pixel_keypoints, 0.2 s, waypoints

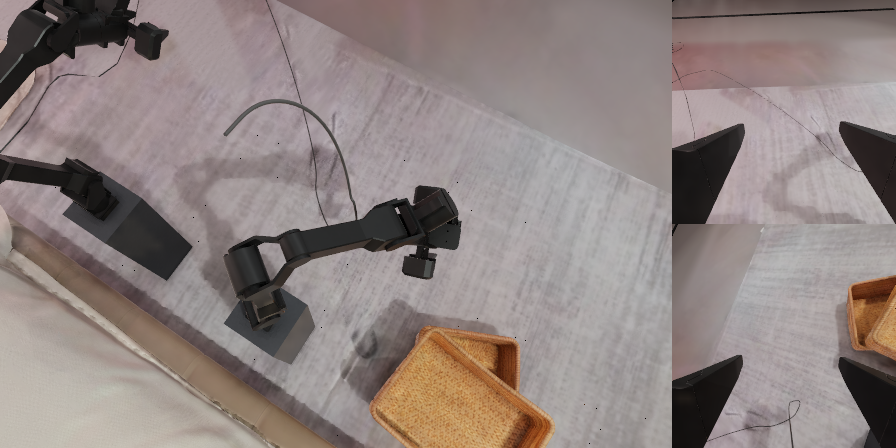R 218 21 1018, 55 6 84, -16 99 3, 86. L -399 -423 992, 41 -41 81, 84 51 -17, 86. Camera 1539, 0 -32 -95

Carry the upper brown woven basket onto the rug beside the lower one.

R589573537620553530592610539 L267209500
